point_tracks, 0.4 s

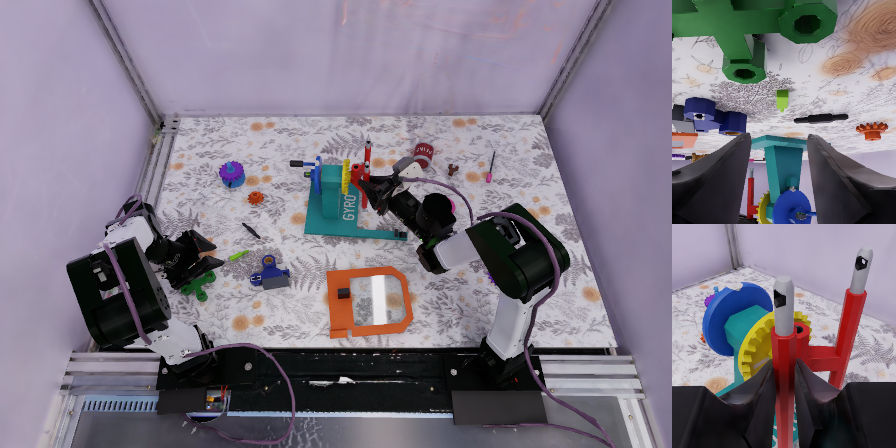R 67 -100 970, -68 -69 24, 73 -59 34, 14. L -292 79 1016, 34 31 89, -50 -73 45, 41. Camera 965, -1 -51 -86
0: (403.2, 216.2, 0.941)
1: (360.1, 184.2, 0.965)
2: (370.6, 175.8, 0.976)
10: (179.7, 243.4, 0.910)
11: (208.6, 247.3, 1.030)
12: (218.2, 267.0, 1.002)

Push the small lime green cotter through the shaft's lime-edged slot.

0: (403.2, 216.2, 0.941)
1: (362.3, 182.4, 0.967)
2: (368.5, 177.5, 0.974)
10: (191.2, 244.9, 0.938)
11: (218.8, 247.5, 1.058)
12: (228.0, 267.0, 1.031)
